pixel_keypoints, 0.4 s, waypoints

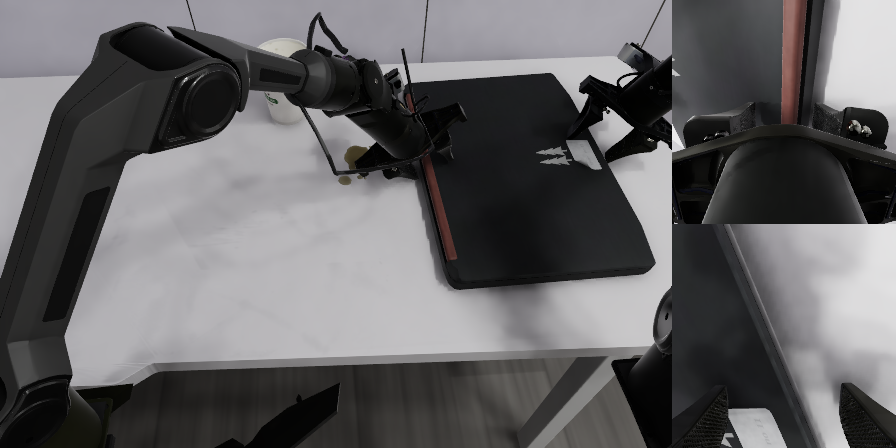R 386 -123 805, -38 47 80, 87 48 13, 63. L 138 -92 787, 55 31 78, -81 43 40, 51. Camera 593, -2 -62 -79

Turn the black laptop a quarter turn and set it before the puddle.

R811309507723367506765406505 L566353500583421500622389502
